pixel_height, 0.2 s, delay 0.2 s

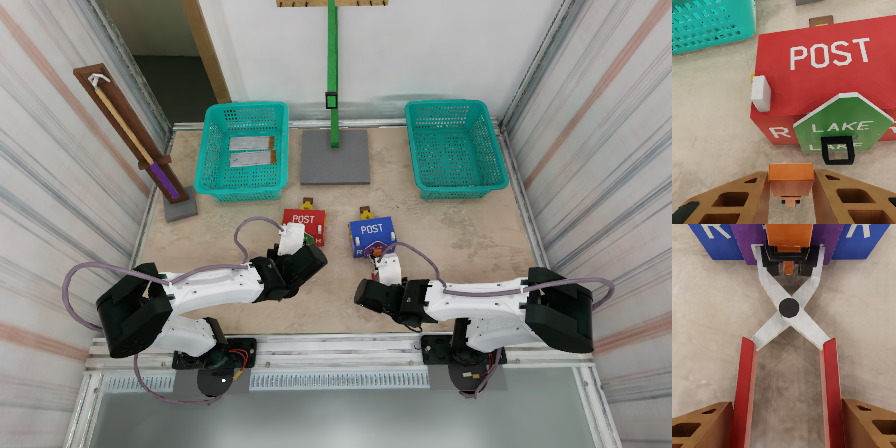R 113 914 328, -10 81 58, 98 0 18, 52. L -132 863 418, -8 61 79, 99 17 -2, 19. Camera 950, -1 87 49, 100 1 0

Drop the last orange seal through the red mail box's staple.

R384287037500500500499 L294241101517500487494
